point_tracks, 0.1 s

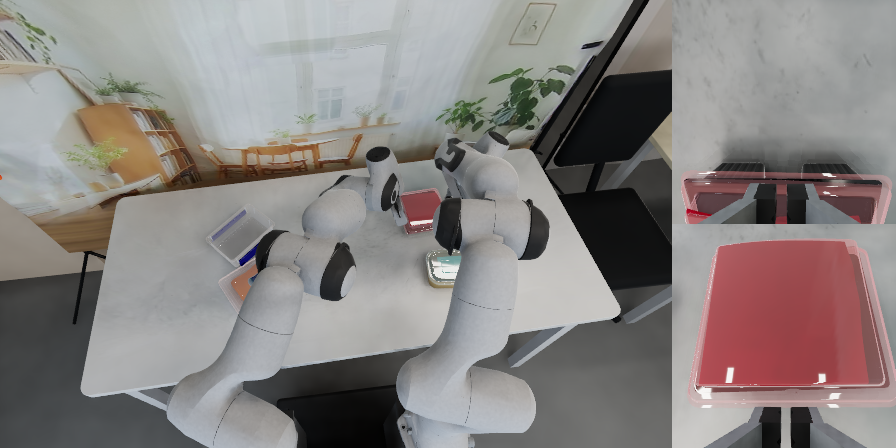R 384 -81 1367, -29 58 76, -16 -81 56, 5. L 206 -55 1356, 31 50 81, -17 -81 57, 6. Camera 1182, -2 -55 -83
0: (468.3, 176.2, 1.277)
1: (450.4, 203.0, 1.360)
2: (448.0, 197.2, 1.375)
10: (389.9, 187.0, 1.260)
11: (396.2, 204.6, 1.364)
12: (398.2, 210.6, 1.349)

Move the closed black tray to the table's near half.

0: (467.4, 178.0, 1.286)
1: (449.9, 204.2, 1.371)
2: (447.3, 197.8, 1.386)
10: (390.8, 188.8, 1.268)
11: (397.1, 205.1, 1.374)
12: (399.1, 211.4, 1.359)
